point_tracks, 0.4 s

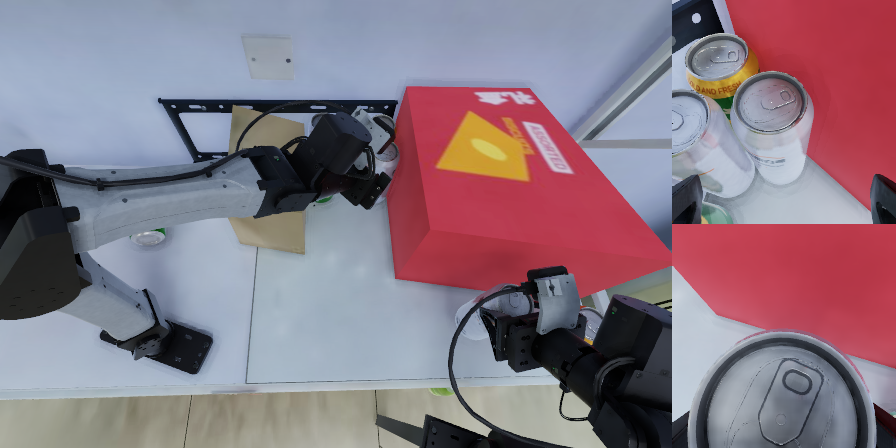R 263 135 523, -18 -26 95, 98 -15 15, 67. L 57 -106 620, 52 -26 81, 72 65 -25, 85. Camera 693, 6 -45 -89
0: (571.6, 360.7, 0.409)
1: (480.5, 316.3, 0.516)
2: (531.3, 306.0, 0.529)
10: (332.5, 175.6, 0.523)
11: (388.5, 184.0, 0.607)
12: (346.2, 149.1, 0.633)

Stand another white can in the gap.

0: (570.2, 355.8, 0.405)
1: (492.2, 306.9, 0.515)
2: (519.6, 301.8, 0.522)
10: (327.6, 175.0, 0.513)
11: (386.2, 183.3, 0.597)
12: (339.8, 146.7, 0.624)
